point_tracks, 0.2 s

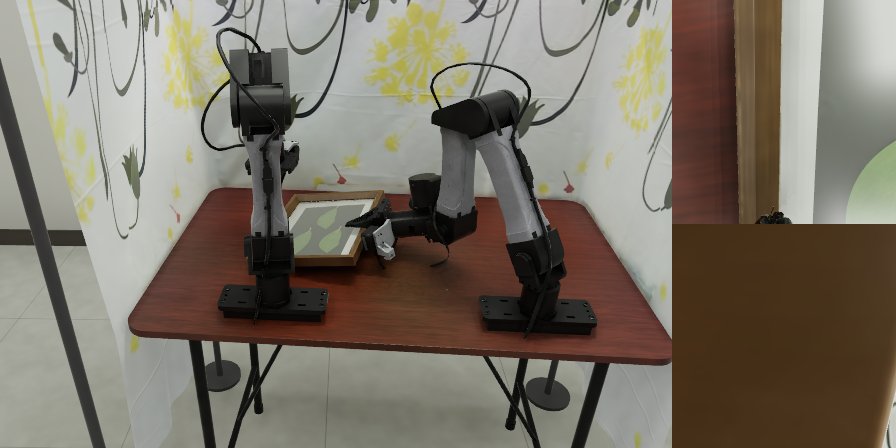R 35 9 1294, -93 8 36, -24 -88 -41, 19. L -131 -68 1298, 5 80 60, 97 11 -23, 3. Camera 679, 0 -87 -48
0: (405.2, 223.6, 1.251)
1: (354.1, 236.0, 1.302)
2: (350.1, 220.3, 1.286)
10: (270.2, 145.7, 1.226)
11: (281.5, 193.9, 1.296)
12: (271.8, 192.8, 1.301)

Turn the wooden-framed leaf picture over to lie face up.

0: (401.0, 221.1, 1.250)
1: (348.3, 230.0, 1.293)
2: (346.4, 222.0, 1.284)
10: (270.1, 149.0, 1.233)
11: (280.7, 197.1, 1.302)
12: (271.2, 196.1, 1.307)
